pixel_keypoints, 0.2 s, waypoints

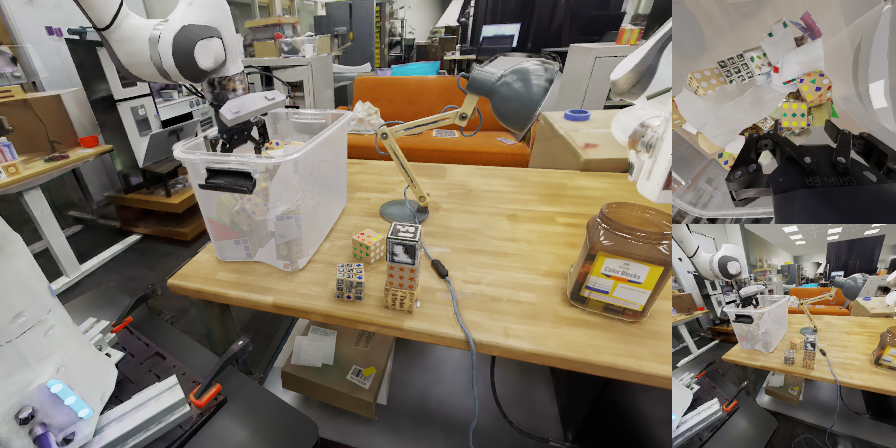R -214 -132 797, 5 77 64, -71 48 -52, 81. Camera 486, -5 -87 -49

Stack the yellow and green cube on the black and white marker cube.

R401344514431402516394429514
